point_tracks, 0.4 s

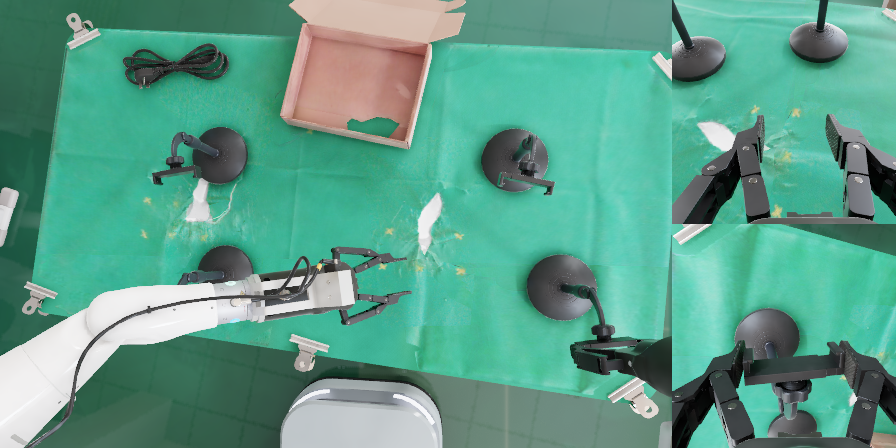R 366 171 713, 0 12 99, -99 10 -1, 75. L 107 84 837, 93 -9 35, 13 99 -9, 49. Camera 969, -18 -7 -98
0: (655.3, 361.1, 0.594)
1: (636.2, 344.9, 0.714)
2: (567.7, 352.2, 0.712)
10: (332.6, 286.4, 0.795)
11: (405.3, 297.7, 0.834)
12: (399.1, 255.2, 0.840)

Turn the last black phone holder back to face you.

0: (653.8, 360.9, 0.596)
1: (643.8, 343.7, 0.716)
2: (557.5, 352.5, 0.714)
10: (332.6, 286.5, 0.795)
11: (405.3, 298.1, 0.834)
12: (399.0, 254.8, 0.840)
